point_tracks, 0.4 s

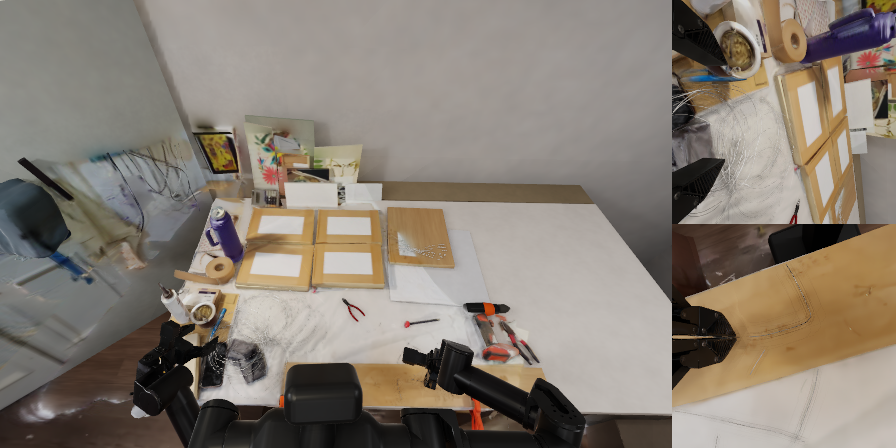R 342 592 1151, -1 67 74, 31 -70 64, 1. L -468 394 1137, 34 -15 93, 91 31 -29, 103. Camera 1275, 1 -67 -74
0: (435.7, 372.5, 1.062)
1: (427.4, 385.4, 1.145)
2: (428.1, 379.7, 1.158)
10: (182.9, 347.9, 1.025)
11: (222.5, 337.8, 1.119)
12: (196.2, 324.1, 1.154)

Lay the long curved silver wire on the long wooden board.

0: (435.3, 373.6, 1.068)
1: (427.0, 386.4, 1.150)
2: (427.7, 380.9, 1.163)
